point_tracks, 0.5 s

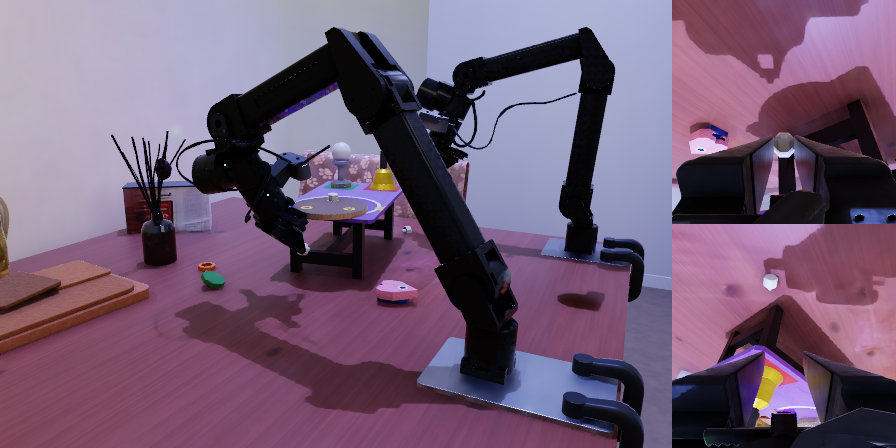R 193 -106 1264, -43 90 13, 52 36 -78, 36. L -65 39 952, 44 73 52, -55 -24 80, 18. Camera 362, 0 -97 -25
0: (446.5, 127.6, 1.248)
1: (414.4, 173.1, 1.285)
2: (430.3, 180.5, 1.242)
10: (261.0, 193.3, 0.889)
11: (291.8, 244.2, 0.967)
12: (302.9, 250.4, 0.937)

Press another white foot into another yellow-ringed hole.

0: (452.7, 168.7, 1.333)
1: (417.8, 207.8, 1.358)
2: (429.5, 213.0, 1.306)
10: (315.3, 121.2, 0.948)
11: (294.6, 188.6, 0.975)
12: (298.0, 190.9, 0.957)
